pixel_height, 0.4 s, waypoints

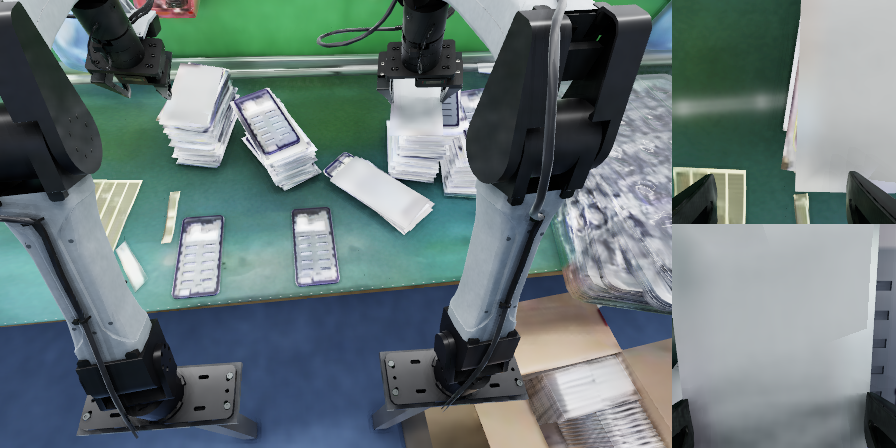R 156 379 530, 19 94 27, 98 -16 -13, 84. L -314 391 533, -9 95 30, 100 8 6, 65. Camera 562, 3 83 56, 100 -4 0

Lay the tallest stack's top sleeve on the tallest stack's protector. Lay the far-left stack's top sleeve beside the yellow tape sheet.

R417095183500500500495 L161088170503501501533
